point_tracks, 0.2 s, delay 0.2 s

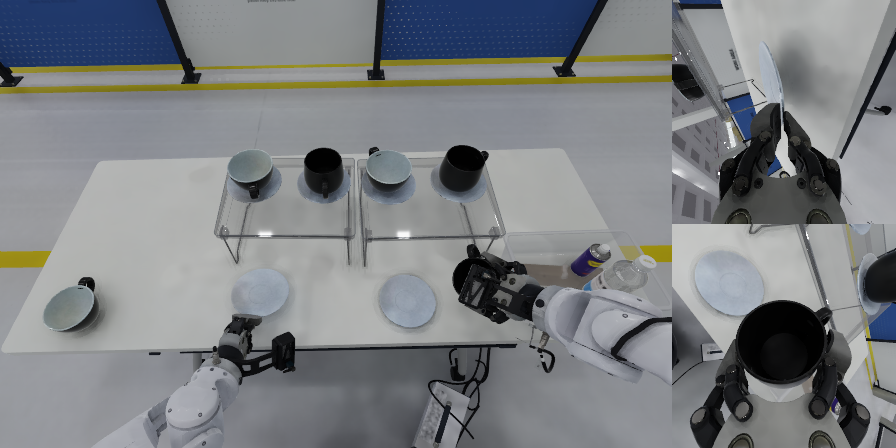R 278 111 680, -37 -13 92, 38 -92 3, 99. L -184 202 742, 12 -39 91, -5 92 40, 3. Camera 780, -2 -57 -82
0: (532.1, 300.6, 0.570)
1: (466.3, 308.5, 0.679)
2: (488.8, 252.4, 0.682)
10: (227.6, 360.2, 0.632)
11: (250.3, 322.6, 0.747)
12: (249.8, 313.9, 0.737)

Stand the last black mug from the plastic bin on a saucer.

0: (516.0, 302.8, 0.603)
1: (449.6, 298.1, 0.695)
2: (467.9, 265.7, 0.710)
10: (253.6, 362.7, 0.629)
11: (275.0, 324.3, 0.742)
12: (275.1, 316.8, 0.734)
